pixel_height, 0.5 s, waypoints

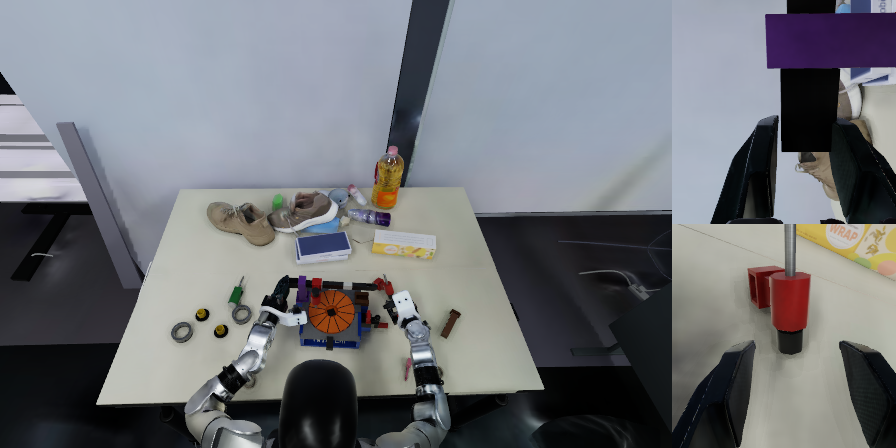R 213 940 514, -22 43 87, 92 -21 34, 47. L -107 827 501, 30 1 95, -1 100 0, 26. Camera 987, 2 75 66, 100 -3 0

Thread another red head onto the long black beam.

R392294043500501498501 L287283160500500500474
